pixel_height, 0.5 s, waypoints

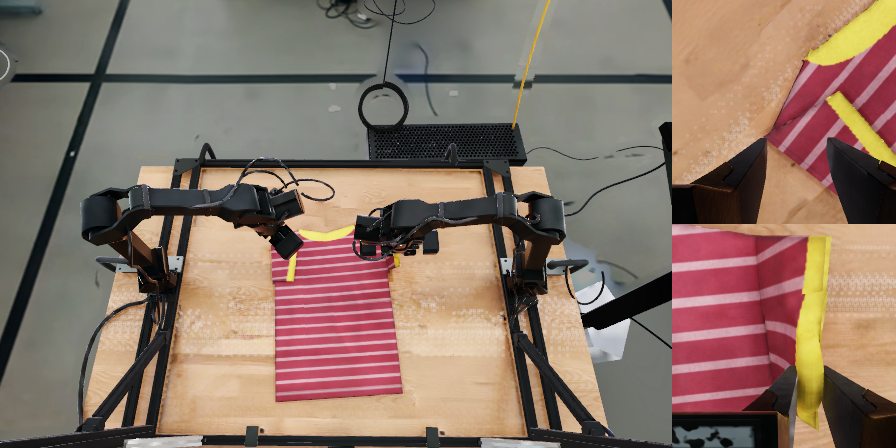R 154 958 362, 7 98 16, 100 -8 1, 12. L -156 939 408, 11 97 24, 70 10 -71, 31. Camera 1033, 0 91 41, 100 0 0

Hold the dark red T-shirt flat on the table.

R373252070503482474488 L282225073499549481501
